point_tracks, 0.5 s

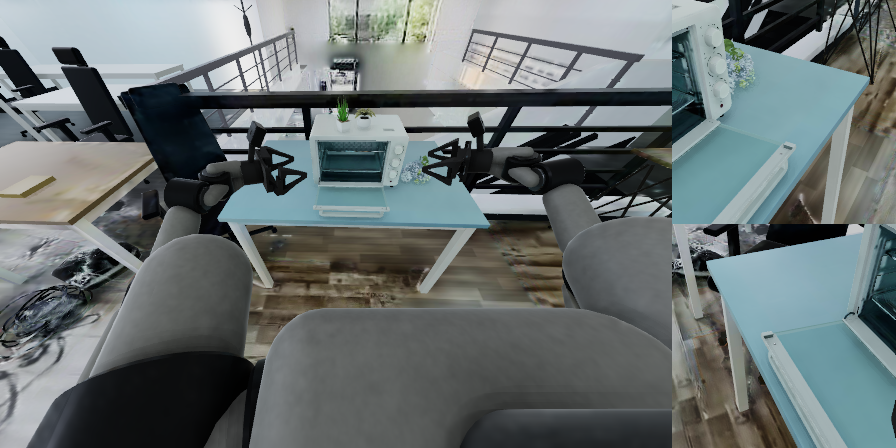R 257 -172 547, -87 -14 48, 44 -66 60, 89. L -106 -150 526, 87 -24 44, 48 64 -60, 90. Base. Camera 642, -1 -68 -73
0: (483.1, 160.9, 0.489)
1: (426.4, 171.2, 0.514)
2: (432.8, 152.4, 0.580)
10: (247.7, 172.8, 0.474)
11: (303.9, 177.5, 0.493)
12: (289.0, 157.9, 0.559)
base: (0.000, 0.000, 0.000)

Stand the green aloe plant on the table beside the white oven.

10: (247.6, 172.7, 0.474)
11: (303.8, 177.4, 0.493)
12: (288.9, 157.8, 0.559)
base: (0.026, 0.000, 0.000)
